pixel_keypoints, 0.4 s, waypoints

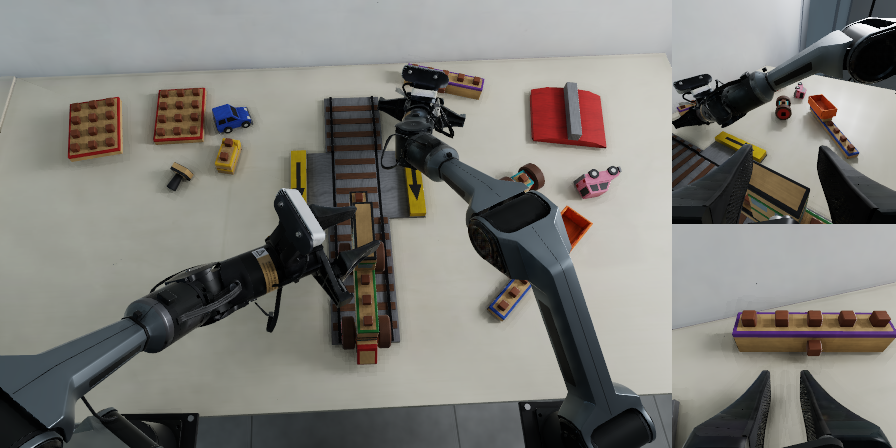R 177 -250 1003, 23 -53 81, 96 23 -12, 25. L 30 9 680, 84 -33 44, 50 78 -37, 55. Camera 827, 0 -43 -90

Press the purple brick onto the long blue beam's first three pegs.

R582345481575308484601316483 L444558500537545499507476501
